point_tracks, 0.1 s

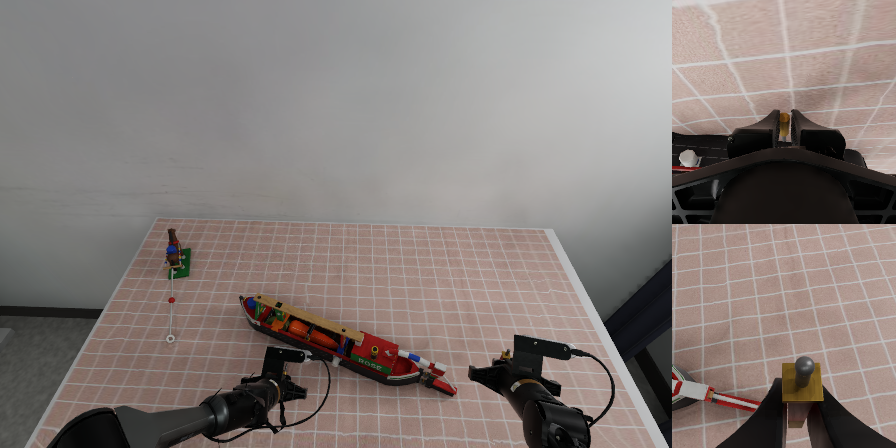R 315 271 682, 14 4 99, 98 13 -14, 10. L -128 373 838, 8 27 96, -99 -12 12, 10. Camera 890, 0 -70 -71
0: (524.7, 392.1, 0.563)
1: (492.2, 364.2, 0.684)
2: (508.4, 367.1, 0.680)
10: (268.0, 391.6, 0.723)
11: (275.3, 381.2, 0.840)
12: (287.8, 383.4, 0.836)

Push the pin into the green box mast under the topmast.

0: (524.7, 392.1, 0.563)
1: (494.8, 364.7, 0.683)
2: (505.7, 366.6, 0.680)
10: (267.3, 388.4, 0.711)
11: (277.5, 378.0, 0.828)
12: (285.8, 379.4, 0.825)
